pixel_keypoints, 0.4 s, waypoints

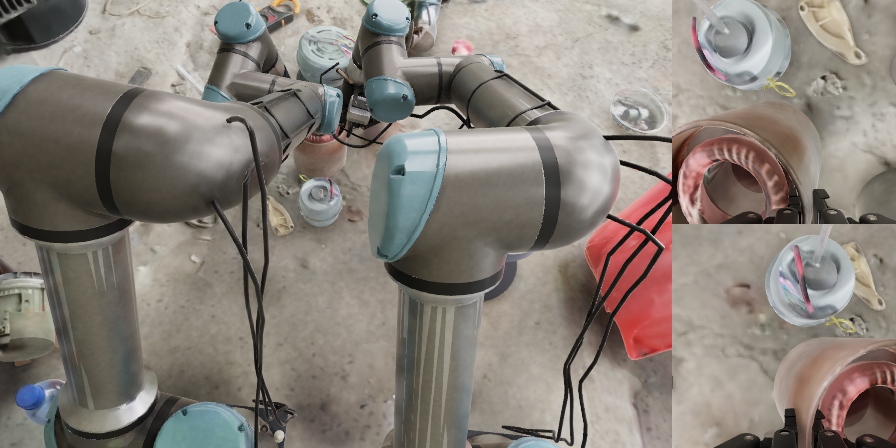R 21 -203 1078, -20 42 89, -97 -23 -11, 12. L -95 -223 1082, 20 31 93, -97 -7 23, 11. Camera 1034, 2 -45 -89

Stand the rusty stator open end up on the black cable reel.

R537290474526349476517346477 L450287476462335477471335479
